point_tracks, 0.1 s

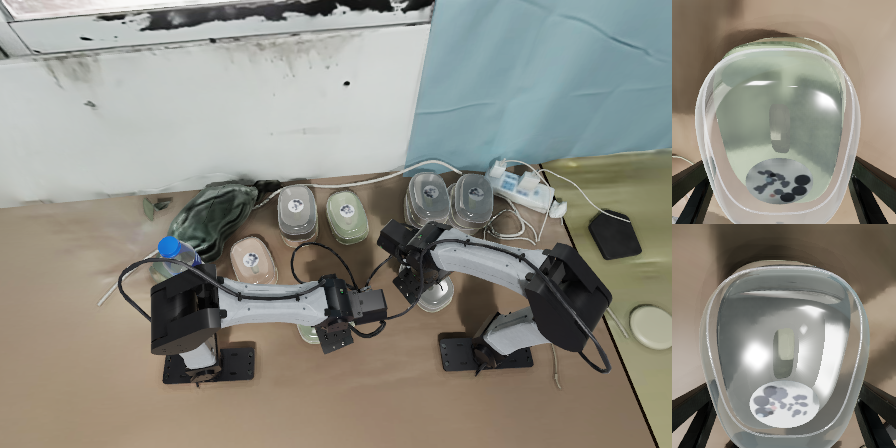R 214 131 961, 23 34 91, 79 -61 3, 93. L -23 211 921, -9 25 96, 36 91 -20, 93. Camera 973, -1 -46 -89
0: (425.2, 267.4, 0.851)
1: (408.1, 294.5, 0.959)
2: (445.6, 264.9, 0.962)
10: (329.8, 315.7, 0.806)
11: (334.5, 341.5, 0.910)
12: (317.0, 293.7, 0.933)

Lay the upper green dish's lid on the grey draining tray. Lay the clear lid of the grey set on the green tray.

0: (427.7, 263.4, 0.855)
1: (410.0, 290.5, 0.962)
2: (446.7, 263.8, 0.965)
10: (329.6, 310.1, 0.811)
11: (334.4, 336.1, 0.915)
12: (317.1, 291.2, 0.938)
